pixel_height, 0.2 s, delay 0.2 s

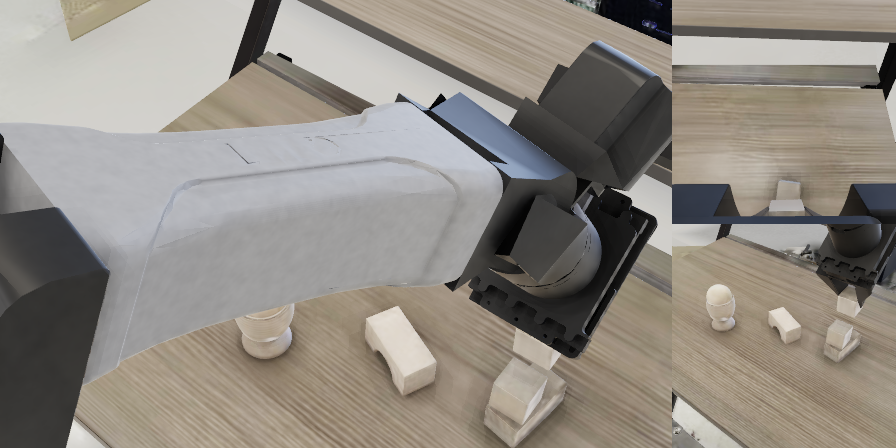R 145 494 353, 40 79 46, 77 -2 -64, 25. Camera 593, 0 74 67, 100 0 0

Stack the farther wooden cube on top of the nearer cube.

R531355082495498507490
